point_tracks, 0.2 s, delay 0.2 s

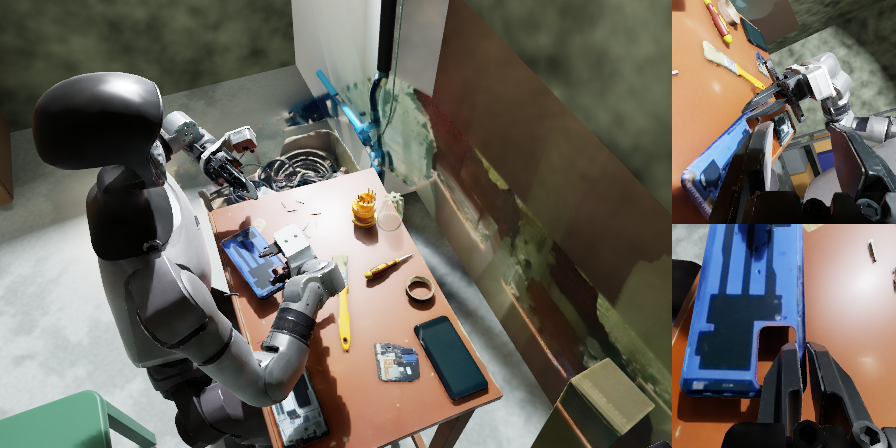R -90 86 1044, -42 -1 91, 81 -45 37, 6. L -162 -60 1036, 70 61 -38, -26 -28 -93, 36. Camera 913, 0 -61 -79
0: (312.6, 275.5, 0.935)
1: (282.6, 272.9, 1.039)
2: (294.2, 266.2, 1.049)
10: (210.3, 156.1, 1.082)
11: (243.3, 186.9, 1.011)
12: (255.3, 196.9, 1.062)

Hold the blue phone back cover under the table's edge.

0: (313.7, 274.6, 0.933)
1: (284.7, 270.8, 1.038)
2: (293.6, 265.6, 1.046)
10: (210.3, 156.1, 1.082)
11: (243.4, 187.0, 1.011)
12: (255.2, 196.8, 1.062)
